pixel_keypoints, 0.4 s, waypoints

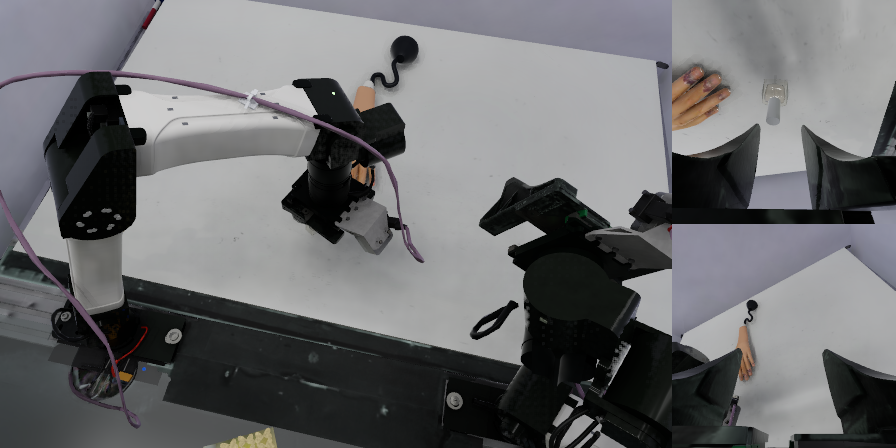R 239 -18 511, 35 -78 52, 84 51 20, 93. L -40 -25 734, -2 46 89, -60 71 -38, 46. Camera 722, -1 -45 -89

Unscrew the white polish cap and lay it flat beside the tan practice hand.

R698614500 L478424531470503529492464525
